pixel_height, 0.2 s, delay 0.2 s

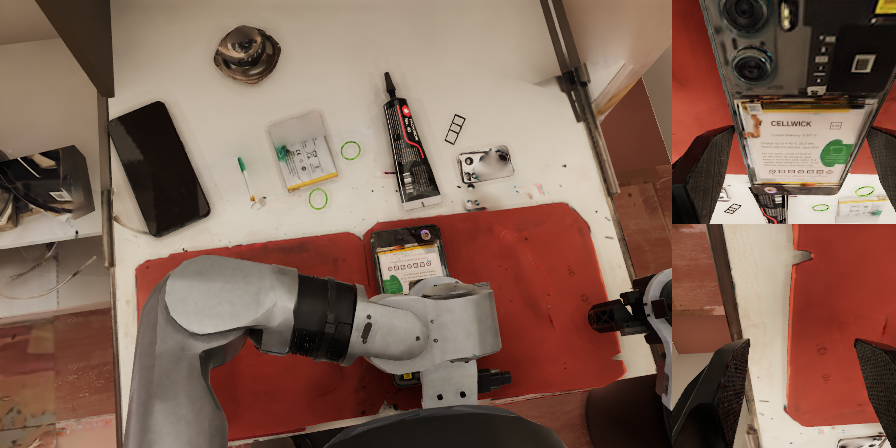R 294 652 115, -9 99 8, -99 -7 -14, 56. L 86 651 120, -3 97 25, -99 0 -14, 74. Camera 688, 0 95 31, 100 0 0

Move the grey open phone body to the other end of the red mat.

R624316036500500500501 L428310026501500500460
